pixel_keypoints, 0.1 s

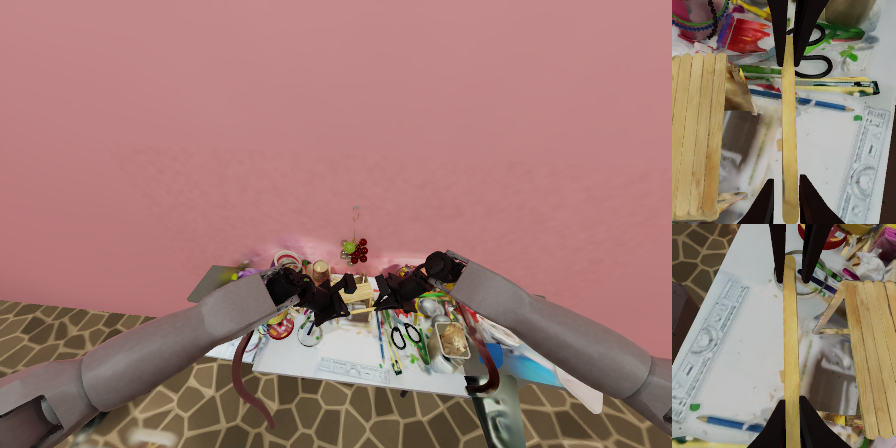R 117 232 658, -67 60 43, -19 -71 68, 8. L 25 239 644, 67 49 56, 18 63 -76, 14. Base. Camera 755, 0 -76 -65

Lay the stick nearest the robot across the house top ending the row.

R576591501542628506540618497 L477610501510637506508625495 B500500500
